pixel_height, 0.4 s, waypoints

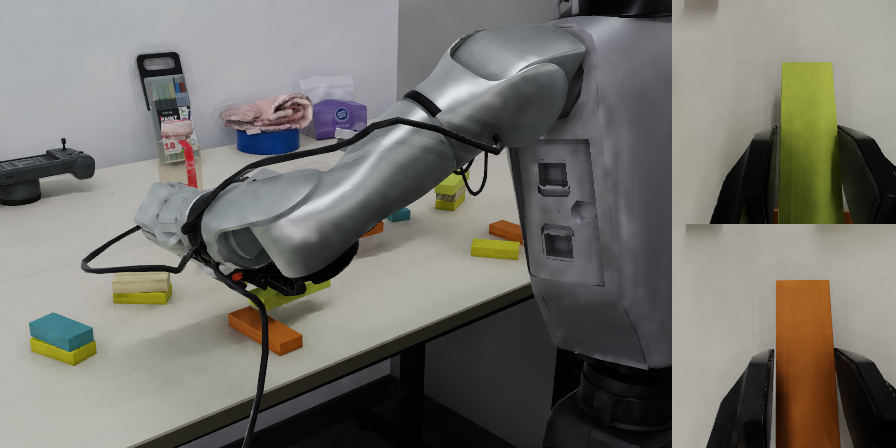R 19 344 959, -53 70 -47, -65 2 76, 28. L -52 346 786, 60 61 51, 66 -2 -75, 28. Camera 386, 0 34 94, 100 0 0

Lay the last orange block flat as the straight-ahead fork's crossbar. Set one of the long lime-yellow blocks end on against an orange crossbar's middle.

R353230036500500500472 L308287036500500500472
